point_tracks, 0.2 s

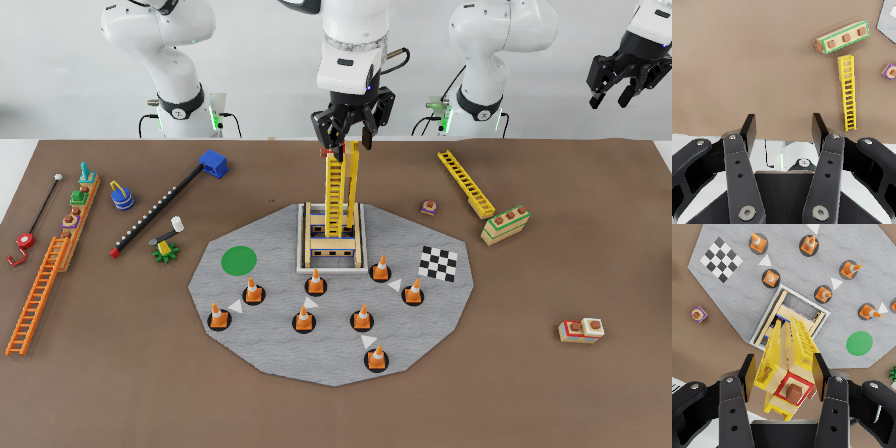R 28 -126 808, 1 63 78, -86 40 -31, 54. L 512 -229 900, -4 59 81, -99 6 -9, 55. Camera 890, 3 -59 -81
0: (354.2, 88.6, 0.715)
1: (371.0, 141.4, 0.820)
2: (333.7, 156.7, 0.797)
10: (644.6, 44.8, 0.803)
11: (590.1, 102.4, 0.897)
12: (627.6, 101.0, 0.903)

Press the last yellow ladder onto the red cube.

0: (376.4, 103.3, 0.736)
1: (385.7, 148.4, 0.851)
2: (358.9, 178.3, 0.800)
10: (644.1, 45.1, 0.803)
11: (589.8, 102.6, 0.897)
12: (627.2, 101.3, 0.904)
